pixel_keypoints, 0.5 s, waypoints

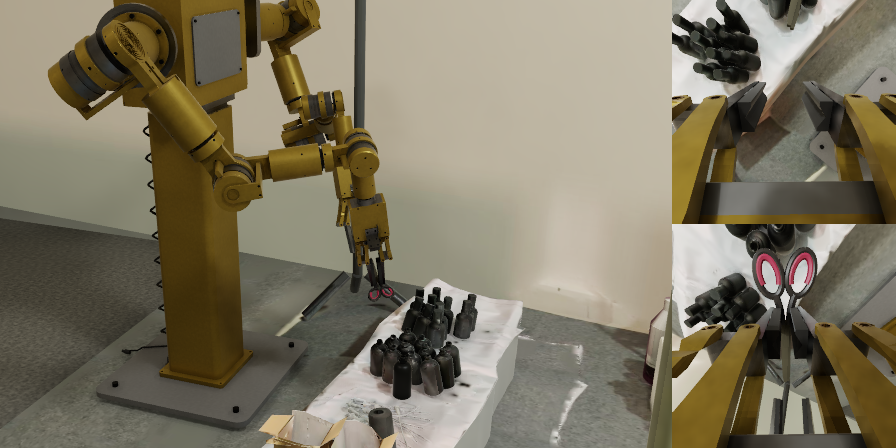R 98 129 1875, 14 81 58, -98 20 -4, 9. L 68 57 2023, 16 99 6, -94 17 -30, 39. Camera 966, 0 -94 -34

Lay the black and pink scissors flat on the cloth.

R539515512548570513541574513 L518456463519529466542520461
